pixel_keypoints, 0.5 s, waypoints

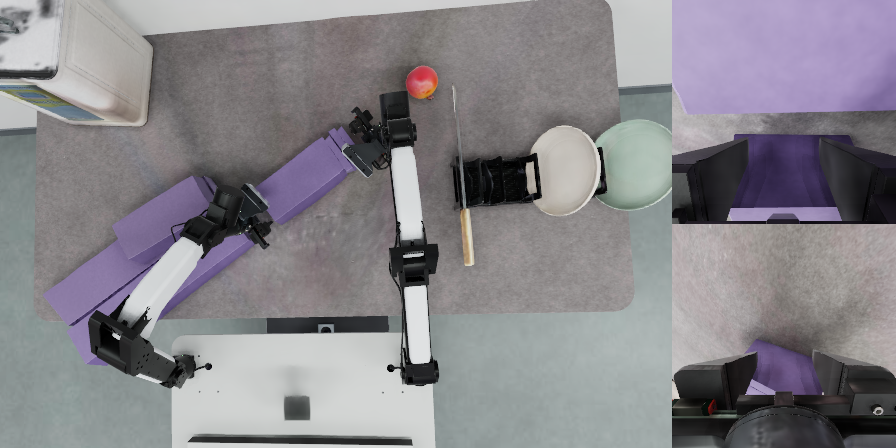R 64 -209 1036, -38 -11 92, 61 72 34, 59. L -184 -23 1054, 39 -16 91, -59 -80 11, 50. Camera 1059, -10 -7 -99

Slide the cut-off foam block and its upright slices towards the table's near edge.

R540376512508364514529405511 L405492501424463501442500501
